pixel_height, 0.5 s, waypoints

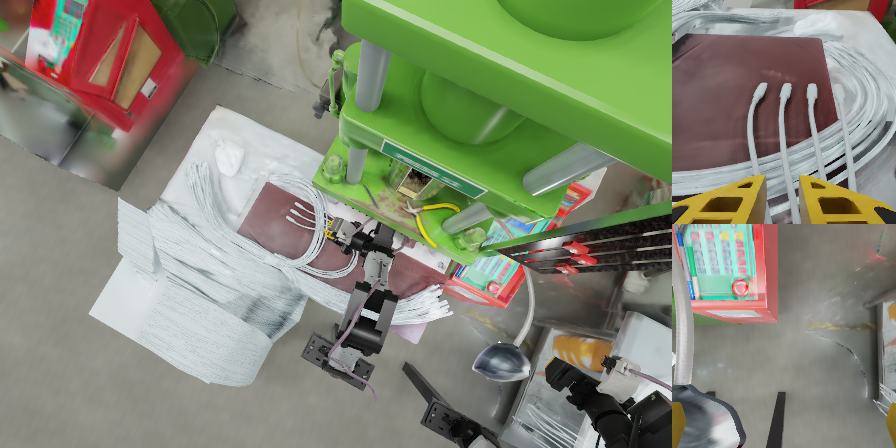R 525 802 -195, 20 89 41, 88 2 -47, 94. L -19 1056 163, -84 35 43, 44 -4 90, 14. Camera 1107, 0 99 16, 100 0 0

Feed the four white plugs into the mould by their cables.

R579375305 L332225047499502505501
